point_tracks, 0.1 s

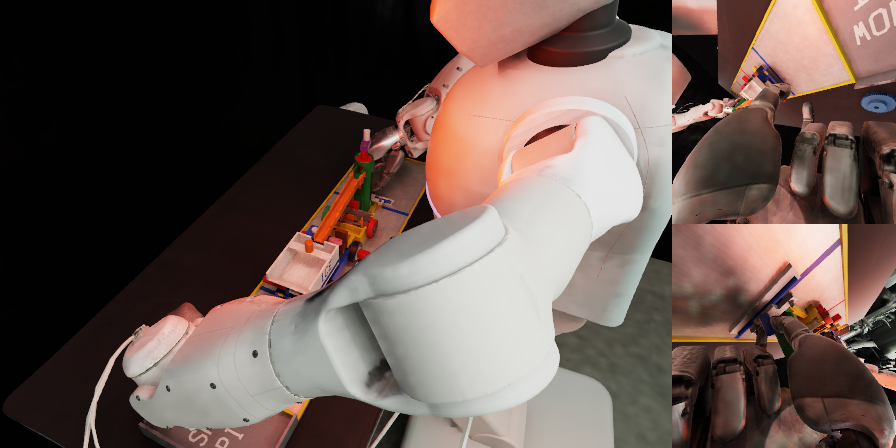R 85 -94 1161, -18 92 35, 90 30 -32, 12, tips -48 -83 193, -46 -102 194, -28 -77 96, -8 -81 90, 9 -89 81. L -172 184 703, 32 47 82, -88 -17 44, 28, tips -52 75 195, -52 112 195, -29 79 95, -10 81 91, 9 87 82. Camera 765, 0 -73 -68
0: (379.0, 141.4, 1.119)
1: (363.3, 185.7, 1.167)
2: (374.9, 189.1, 1.156)
3: (-0.048, -0.083, 0.193)
4: (-0.046, -0.102, 0.194)
5: (-0.028, -0.077, 0.096)
6: (-0.008, -0.081, 0.090)
7: (0.009, -0.089, 0.081)
10: (178.4, 320.0, 0.604)
11: (213.6, 338.4, 0.713)
12: (237.4, 347.2, 0.692)
13: (-0.052, 0.075, 0.195)
14: (-0.052, 0.112, 0.195)
15: (-0.029, 0.079, 0.095)
16: (-0.010, 0.081, 0.091)
17: (0.009, 0.087, 0.082)

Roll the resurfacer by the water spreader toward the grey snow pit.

0: (377.6, 143.5, 1.113)
1: (364.1, 188.6, 1.158)
2: (371.3, 190.7, 1.151)
3: (-0.048, -0.082, 0.193)
10: (178.3, 320.2, 0.604)
11: (213.4, 338.4, 0.713)
12: (237.4, 347.3, 0.692)
16: (-0.010, 0.081, 0.092)
17: (0.009, 0.088, 0.082)
